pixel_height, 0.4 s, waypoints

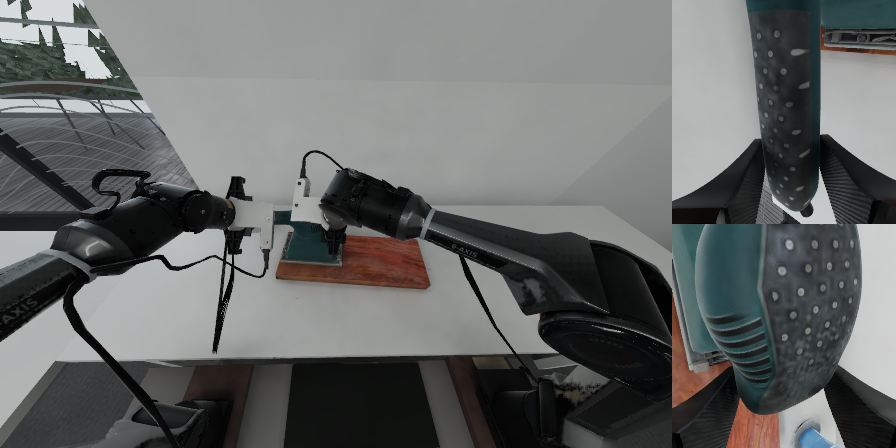R 0 347 329, -7 83 56, 6 -56 83, 61. L -211 334 331, -1 75 66, -1 66 -75, 37. Camera 526, 1 73 68, 100 -2 0

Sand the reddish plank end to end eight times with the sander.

R361224177498502497463 L273220190498499499463
